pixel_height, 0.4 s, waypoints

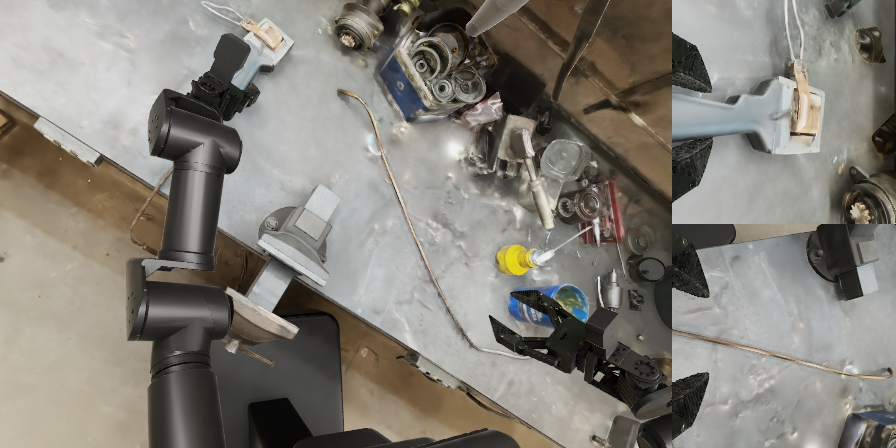R 568 696 -57, -36 82 45, 78 0 62, 69. L 56 871 432, 33 71 63, 88 0 -47, 43. Camera 905, 30 94 13, 95 -30 0

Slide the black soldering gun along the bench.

R499305209500500500501 L243079039501501499457
